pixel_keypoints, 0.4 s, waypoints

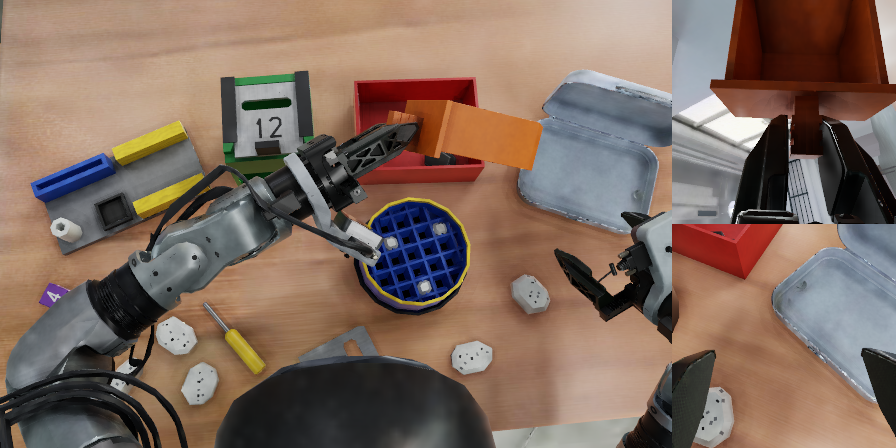R 280 16 613, -38 -54 76, 89 -44 13, 82. L 60 -85 514, 86 -51 10, -23 -21 95, 15. Camera 689, 0 -25 -97

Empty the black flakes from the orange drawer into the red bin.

R851630500 L434502466556400417557397440
